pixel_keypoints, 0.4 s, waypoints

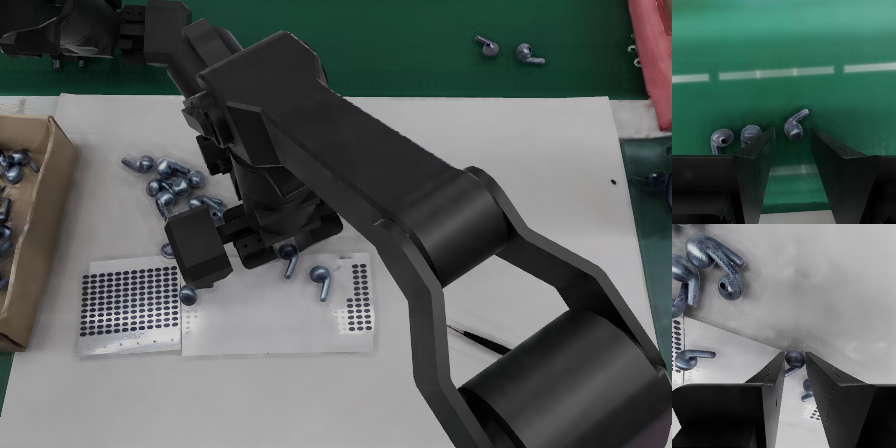R -45 23 644, 0 42 91, 91 -37 17, 18. L -238 -197 762, 3 -5 100, 100 6 -3, 32. Camera 630, 0 -42 -91

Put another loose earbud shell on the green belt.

R441440497437542497466525495 L239186486305229488262225488
